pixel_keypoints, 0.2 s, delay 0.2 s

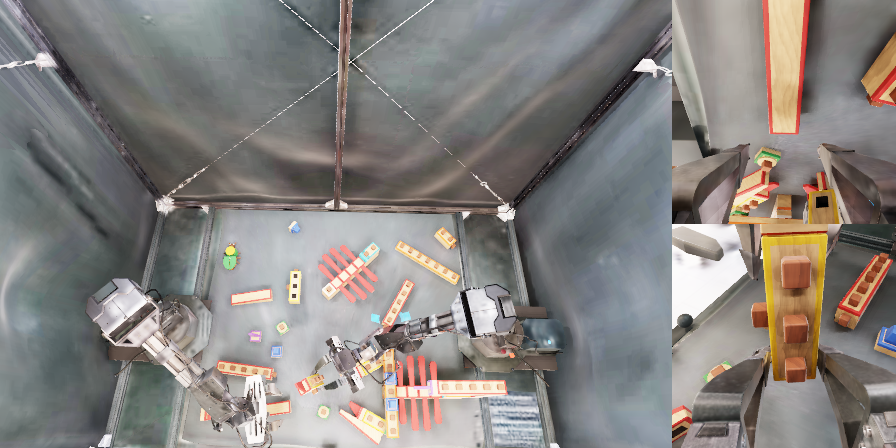R -53 424 1072, -82 56 11, -48 -79 38, 31. L -152 487 1052, 37 36 86, -14 -89 44, 56. Camera 1235, 2 -43 -90

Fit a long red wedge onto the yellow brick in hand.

R517699497482740501478729490 L418777515441748516443799514
